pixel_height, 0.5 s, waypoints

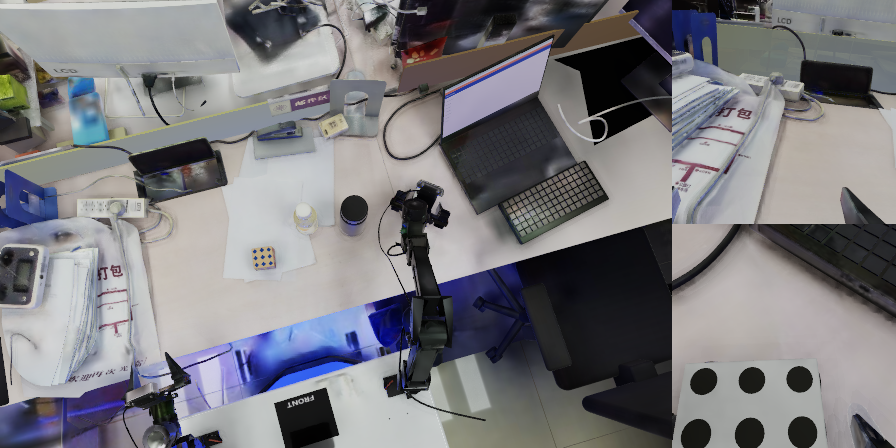R 259 1408 355, 32 66 68, 91 -1 -41, 88. L -460 1293 -96, -37 9 93, 93 -6 37, 88. Camera 1444, 0 98 20, 100 0 0

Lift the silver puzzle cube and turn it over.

R423198033500499500428
